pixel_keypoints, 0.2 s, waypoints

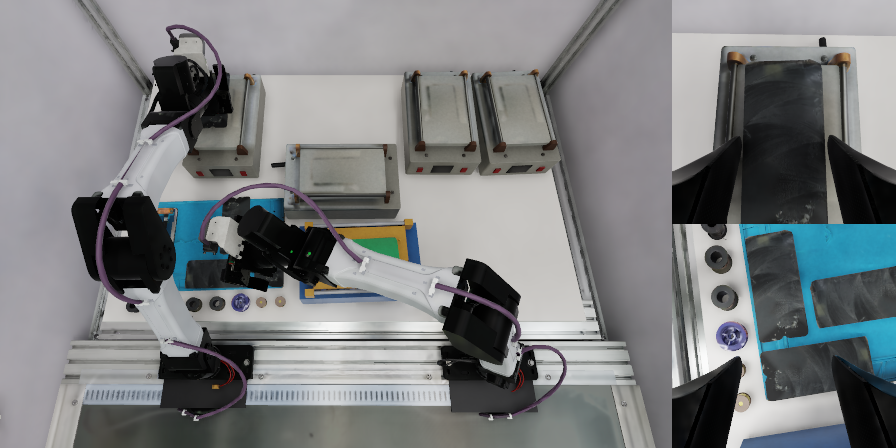R -186 76 742, -77 13 63, 11 -94 33, 73. L -291 -303 840, -2 -66 75, 100 -2 0, 68. Camera 844, 0 -34 -94

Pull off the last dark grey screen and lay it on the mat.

R456548492412589493421519495 L357325458388281448352282449
